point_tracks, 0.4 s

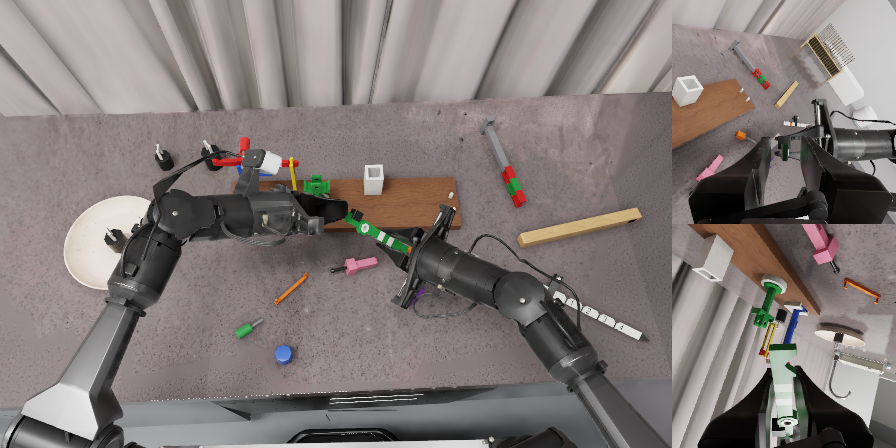R 81 27 733, -68 -30 67, -47 88 -8, 16. L -3 -17 672, 86 -7 50, 50 21 -84, 25. Camera 852, 0 -45 -89
0: (454.3, 269.8, 0.653)
1: (393.7, 231.3, 0.735)
2: (383.0, 251.9, 0.732)
10: (253.0, 217.1, 0.612)
11: (342.0, 214.6, 0.653)
12: (326.1, 208.8, 0.690)

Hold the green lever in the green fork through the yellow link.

0: (454.4, 269.6, 0.653)
1: (391.3, 235.8, 0.734)
2: (385.4, 247.3, 0.732)
10: (248.7, 219.2, 0.610)
11: (338.4, 216.8, 0.651)
12: (322.2, 211.0, 0.689)
